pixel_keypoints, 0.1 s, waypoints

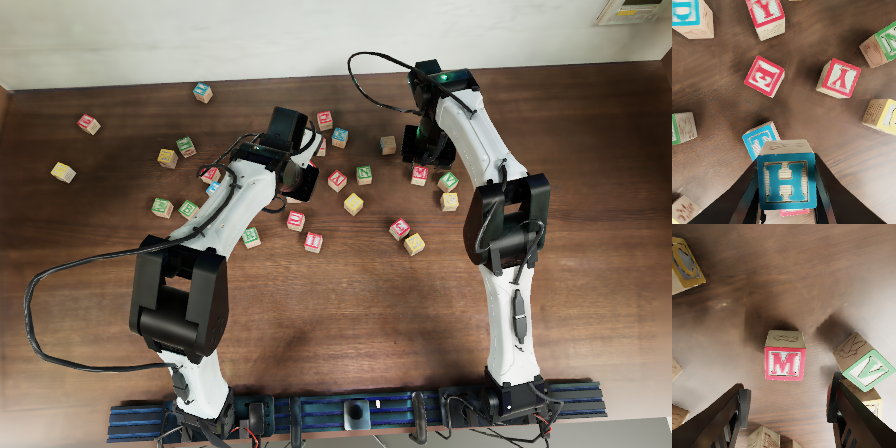R 184 -124 948, 2 38 93, 98 16 -8, 52. L -72 -84 904, 14 1 99, 94 32 -14, 30. Camera 908, -1 -36 -93

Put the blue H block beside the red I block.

R598364500572408500603415500 L466494449484493460466489454
